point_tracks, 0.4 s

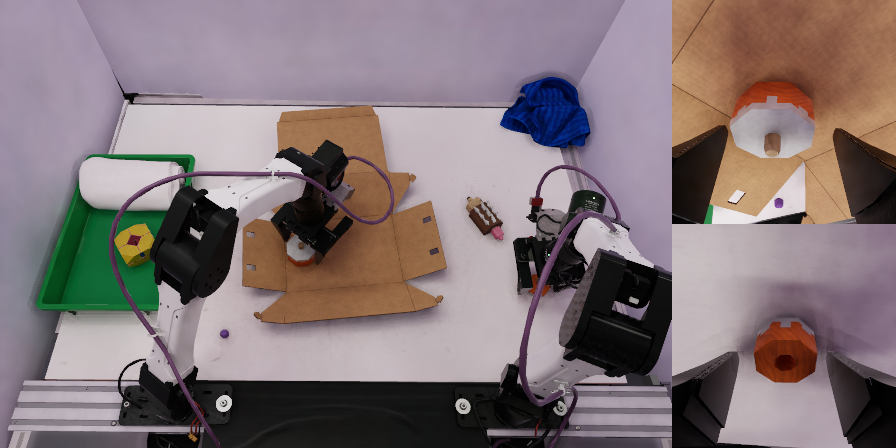R 415 127 1000, -4 32 95, 100 -6 6, 73. L -67 46 1033, 7 45 89, 78 53 -33, 87. Camera 943, 0 -52 -85
0: (566.5, 272.4, 0.886)
1: (515.9, 287.1, 0.997)
2: (559.7, 284.1, 1.003)
10: (296.3, 220.1, 0.926)
11: (323.8, 259.8, 1.015)
12: (285.6, 232.3, 1.051)

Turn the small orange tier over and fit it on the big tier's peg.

0: (565.8, 272.0, 0.889)
1: (515.9, 285.6, 1.001)
2: (560.0, 281.9, 1.006)
10: (294.1, 208.4, 0.891)
11: (322.9, 250.1, 0.981)
12: (282.9, 221.7, 1.016)
